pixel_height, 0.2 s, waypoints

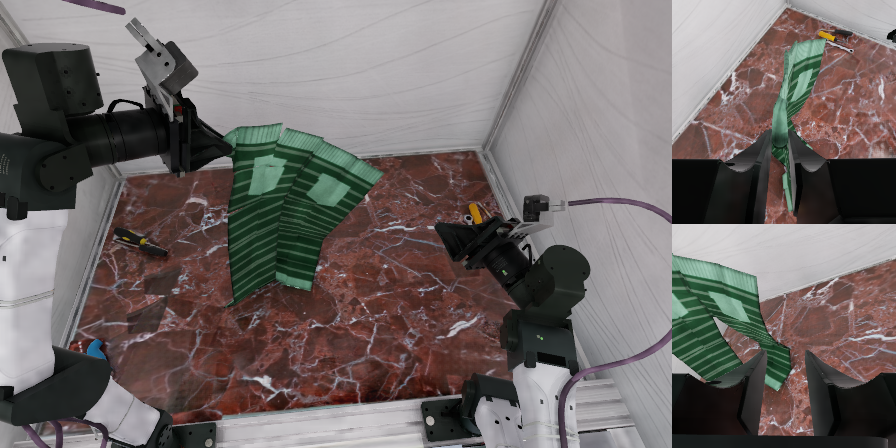R 196 551 377, -43 0 90, 74 58 35, 34. L -172 375 410, 74 33 59, 61 6 -79, 12. Camera 854, -1 82 57, 100 1 0

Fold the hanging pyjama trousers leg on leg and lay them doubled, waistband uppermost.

R450227303500500500499 L221141480502500500488
